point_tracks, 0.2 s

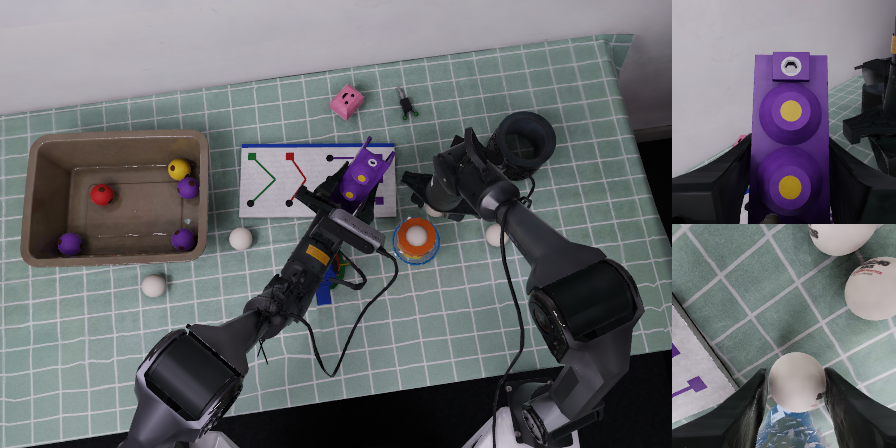R 176 -32 989, 0 23 97, 91 41 -10, 39. L 37 -72 899, 49 -82 28, 84 53 9, 49. Camera 1002, 0 -23 -97
0: (449.9, 185.1, 0.872)
1: (421.1, 198.7, 0.992)
2: (452.1, 212.3, 0.986)
10: (321.4, 241.9, 0.866)
11: (377.1, 190.6, 0.902)
12: (340.8, 167.3, 0.896)

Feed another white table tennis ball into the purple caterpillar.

0: (461.6, 178.8, 0.817)
1: (429.1, 189.9, 0.937)
2: (460.0, 201.0, 0.935)
10: (321.5, 241.7, 0.866)
11: (374.5, 188.7, 0.902)
12: (343.7, 168.9, 0.897)
